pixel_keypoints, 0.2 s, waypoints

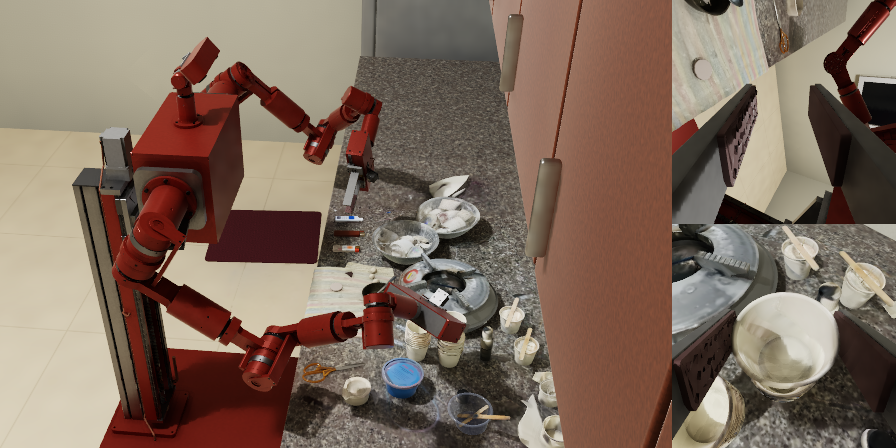R 251 206 1698, 58 22 78, 67 41 -61, 56. L 31 -46 1947, -24 85 -46, -13 -50 -86, 30. Camera 1254, 0 -83 -56

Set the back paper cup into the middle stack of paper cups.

R589635501603633500628657503 L523413500511464500514480500
